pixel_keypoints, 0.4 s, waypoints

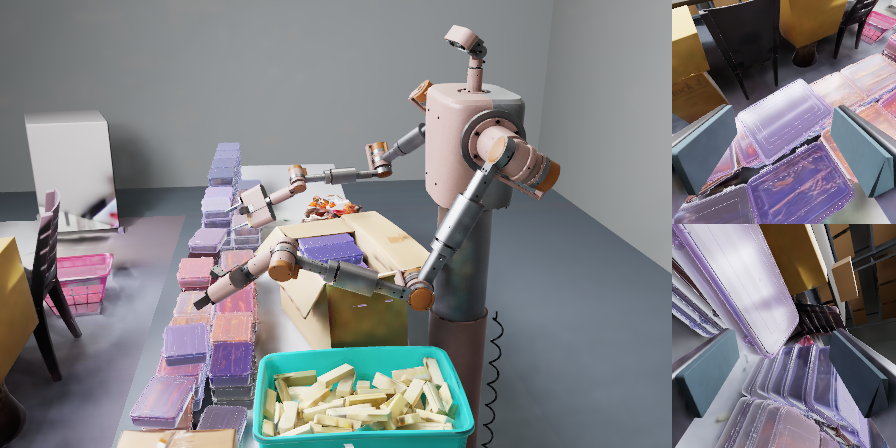R -386 -16 2471, -88 40 26, -37 -91 17, 63. L -320 187 1663, -72 46 51, 41 -31 86, 65. Camera 1029, 0 -94 -34

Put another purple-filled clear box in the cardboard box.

R431485515408518520397485504 L404581500381602498364621502
